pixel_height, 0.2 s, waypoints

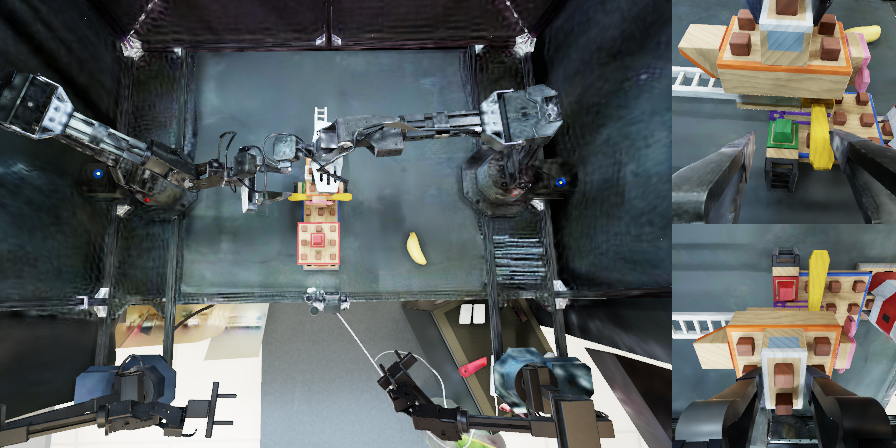R -37 839 279, -26 96 -1, 0 -1 -100, 31. L -114 889 270, 92 39 5, 8 -6 -99, 48. Camera 1035, 1 98 19, 100 -1 0

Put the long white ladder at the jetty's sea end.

R316173199499499504488 L287183146500500500501
